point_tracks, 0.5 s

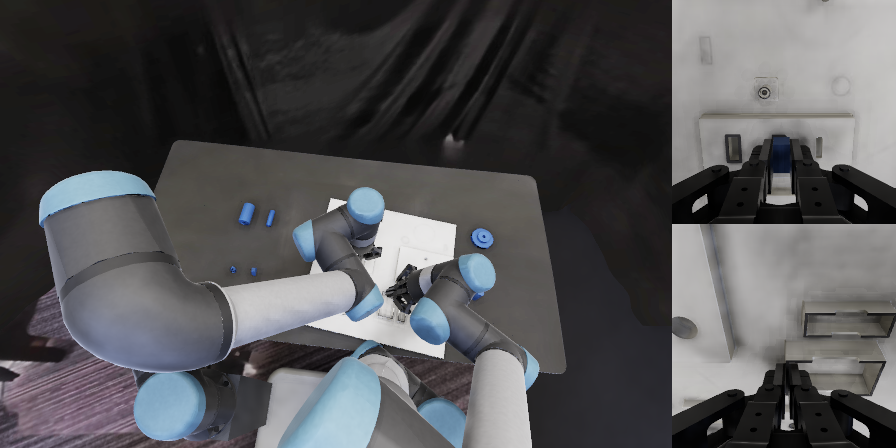R 148 179 931, -44 30 85, -23 87 -43, 3. L 53 91 971, -3 45 89, 97 22 -8, 11. Camera 951, 2 -44 -90
0: (422.3, 285.4, 0.829)
1: (393.4, 288.4, 0.936)
2: (392.0, 296.7, 0.926)
10: (359.1, 238.9, 0.864)
11: (360.8, 258.4, 0.970)
12: (349.6, 255.9, 0.972)

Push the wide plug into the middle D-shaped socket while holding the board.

0: (422.2, 285.4, 0.829)
1: (393.2, 288.8, 0.935)
2: (392.0, 296.2, 0.926)
10: (359.2, 239.2, 0.865)
11: (362.9, 259.1, 0.971)
12: (347.5, 255.5, 0.974)
